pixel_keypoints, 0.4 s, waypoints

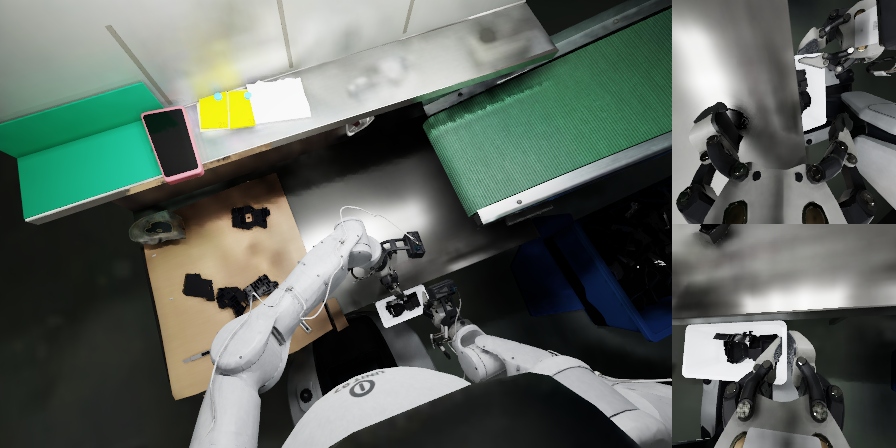R 270 212 941, -35 -46 82, 93 -29 23, 5. L 171 148 887, 55 43 71, 16 78 -60, 120. Camera 928, 0 -26 -96

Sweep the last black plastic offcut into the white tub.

R614646500586605501591603499 L547576495577637472562573491
